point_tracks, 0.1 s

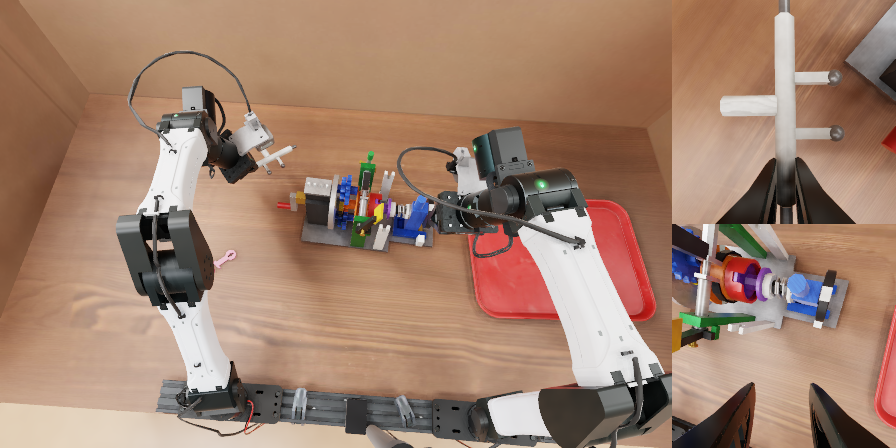R 194 -8 701, -27 13 95, 96 3 27, 36. L -194 -134 878, 35 10 93, 56 78 -29, 13. Camera 868, 2 -40 -92
0: (483.8, 209.2, 0.587)
1: (428.1, 219.3, 0.693)
2: (455.0, 220.4, 0.709)
10: (218.7, 151.7, 0.766)
11: (255.4, 171.2, 0.873)
12: (248.4, 160.7, 0.883)

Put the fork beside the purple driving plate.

0: (484.0, 205.9, 0.583)
1: (422.7, 220.1, 0.682)
2: (447.8, 220.6, 0.703)
10: (217.5, 148.9, 0.711)
11: (254.6, 164.1, 0.822)
12: (250.0, 157.0, 0.826)
